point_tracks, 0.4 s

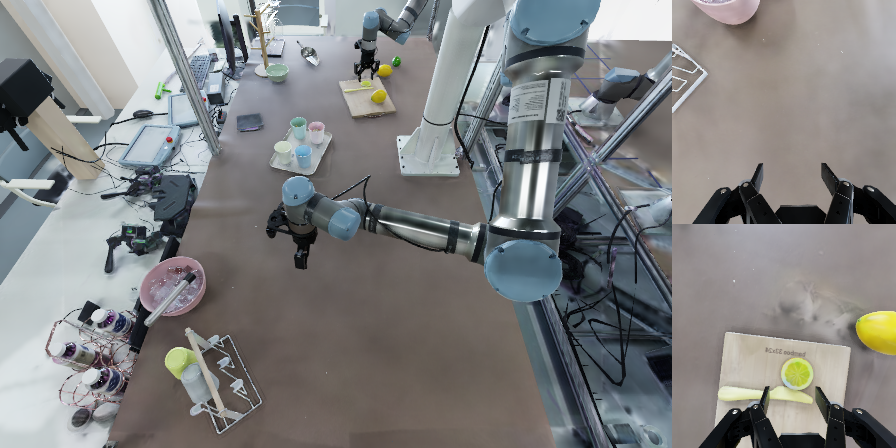R 166 -810 1757, -1 58 81, 95 -26 19, 71. L -90 99 992, 0 58 81, 20 -80 57, 87. Camera 1028, 0 -58 -82
0: (367.6, 57.6, 1.660)
1: (358.1, 80.7, 1.749)
2: (373.1, 78.0, 1.766)
10: (304.3, 234.2, 0.894)
11: (311.6, 241.2, 1.022)
12: (303.1, 270.2, 0.961)

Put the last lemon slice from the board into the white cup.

0: (369.0, 56.2, 1.667)
1: (359.7, 79.2, 1.757)
2: (374.7, 76.4, 1.774)
10: (304.3, 234.2, 0.894)
11: (311.6, 241.1, 1.022)
12: (303.1, 270.2, 0.961)
